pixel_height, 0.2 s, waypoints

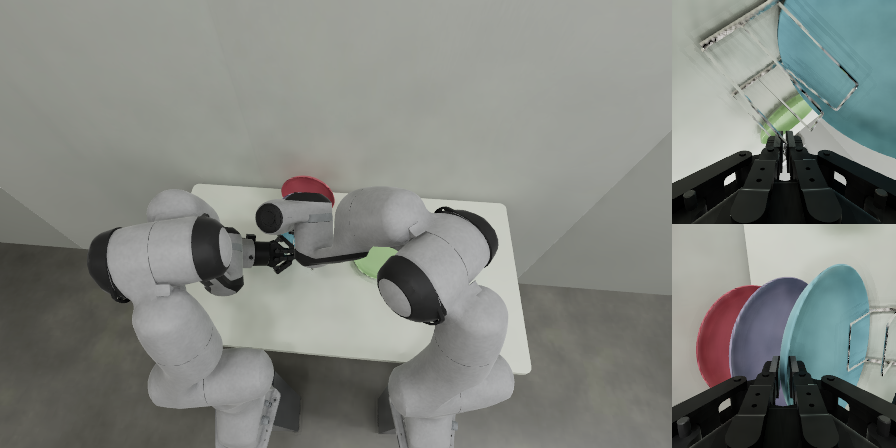R -133 995 628, 11 82 56, -16 57 -81, 8. L -144 1083 527, 87 45 20, 14 -61 78, 3. Camera 1181, -2 86 51, 100 2 0

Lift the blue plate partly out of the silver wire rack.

R301211196501500500492 L299254098500500500497
